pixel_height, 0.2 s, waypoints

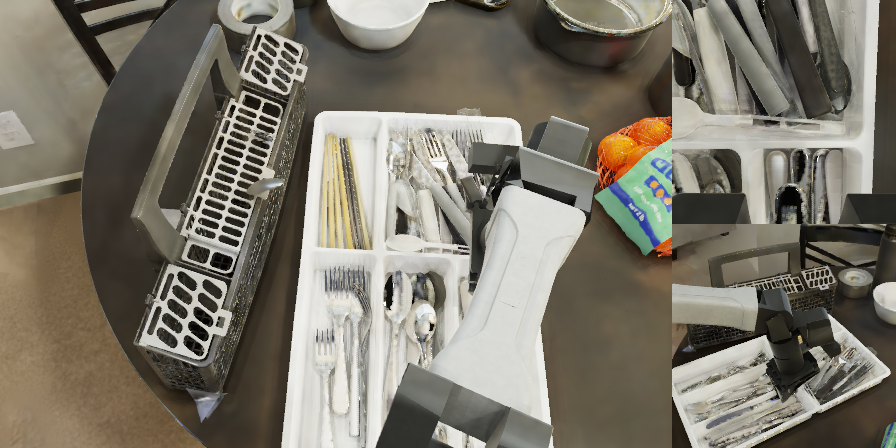R 167 696 299, -2 97 24, 100 4 -8, 16. Camera 759, -1 87 50, 100 1 0

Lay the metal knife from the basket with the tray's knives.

R487308027492498497494
